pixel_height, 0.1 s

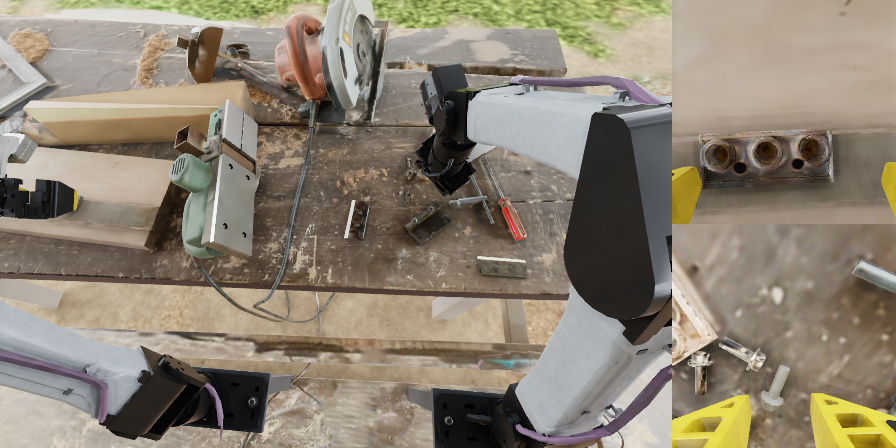R 180 538 344, 12 97 23, 59 12 -80, 30. L -535 481 283, 11 90 43, 99 -6 -13, 93. Camera 556, -3 91 42, 100 4 0

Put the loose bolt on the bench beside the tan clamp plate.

R436183002499499500501 L047198076500500500501
